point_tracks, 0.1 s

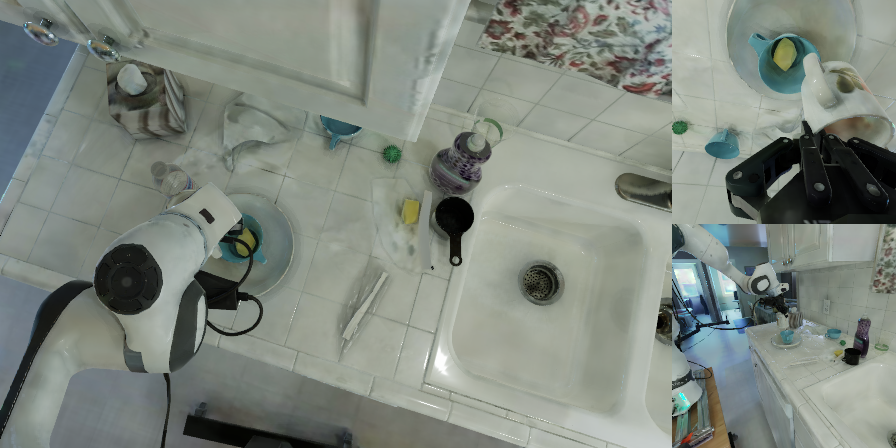R -207 -16 814, 1 -21 98, -100 -6 0, 9. Camera 1191, 0 -22 -97
0: (192.7, 230.9, 0.697)
1: (222.3, 215.3, 0.814)
2: (205.5, 214.3, 0.814)

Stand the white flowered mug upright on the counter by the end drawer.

0: (167.5, 242.4, 0.695)
1: (200.7, 224.7, 0.812)
2: (189.1, 223.5, 0.813)
